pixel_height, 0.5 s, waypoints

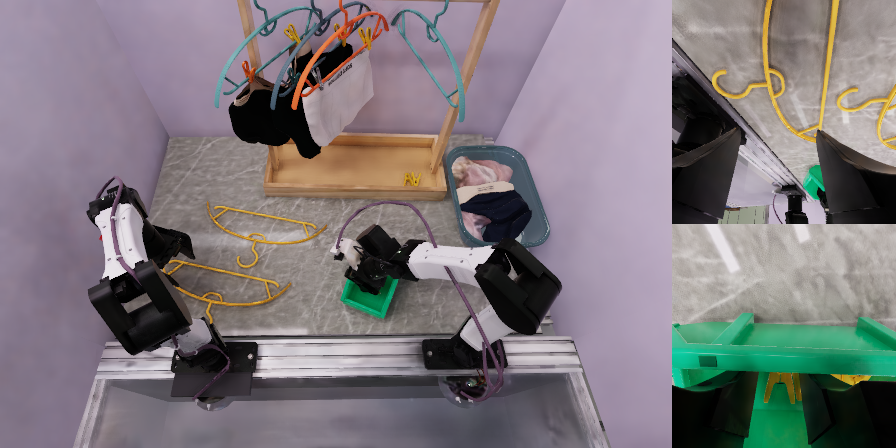R 87 932 386, -45 87 18, 37 0 93, 36. L -369 815 370, 1 100 -1, 32 1 95, 69. Camera 954, 1 85 52, 100 -1 0

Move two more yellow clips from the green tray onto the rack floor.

R365281021500500499489 L180269139500501500501
